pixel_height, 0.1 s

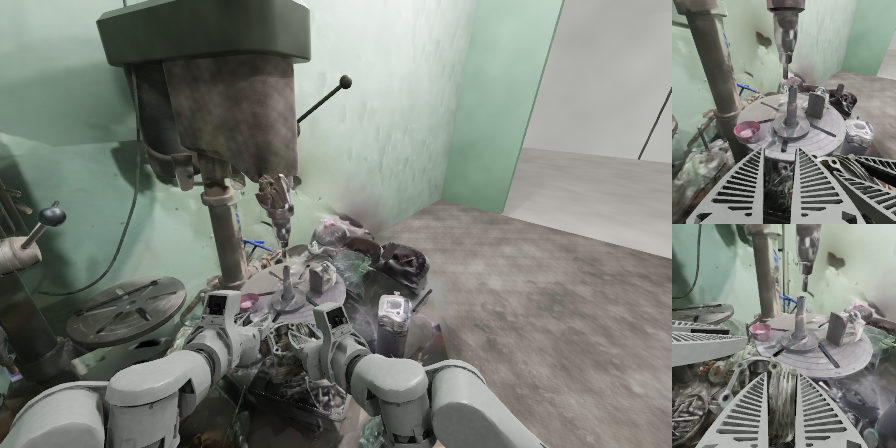R -74 491 465, -48 45 75, 84 2 53, 35. L -176 460 474, 7 48 88, 100 0 -8, 39. Base. Camera 546, 1 42 91, 100 -1 0

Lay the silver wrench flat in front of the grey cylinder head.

R302331057500500500465 L254318083500497500540 B500500500
